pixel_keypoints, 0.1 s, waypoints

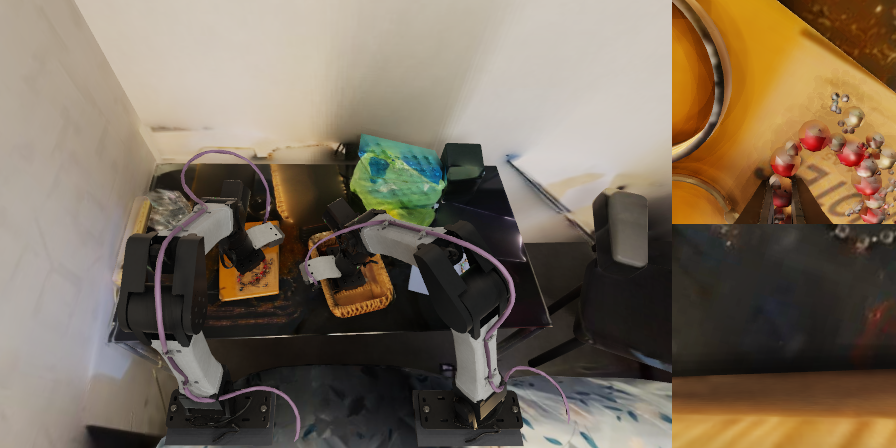R -9 144 932, -36 59 72, -35 -80 49, 30. L -204 95 942, 7 47 88, 63 66 -41, 7. Camera 893, 1 -52 -86

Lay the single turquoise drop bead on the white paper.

R517553502502609501493577505 L401524498418561500413552497
